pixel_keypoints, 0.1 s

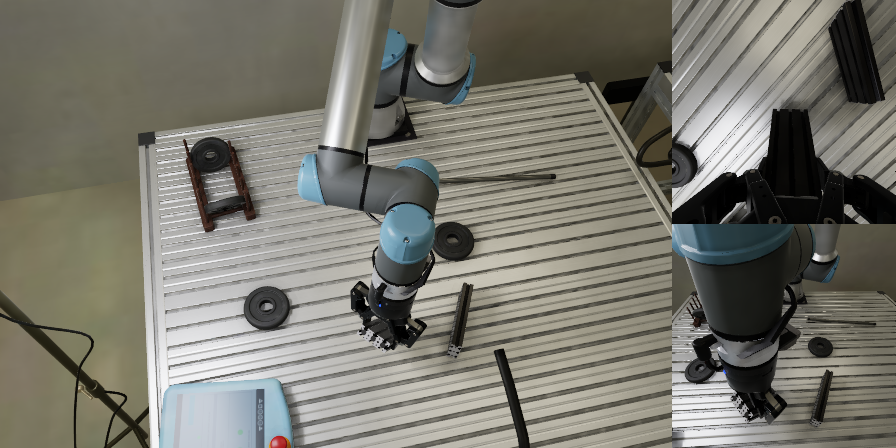R 81 200 1101, -8 62 78, 80 51 -33, 62. Camera 1126, 0 -55 -84

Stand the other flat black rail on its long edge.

R566590517529643493561676496
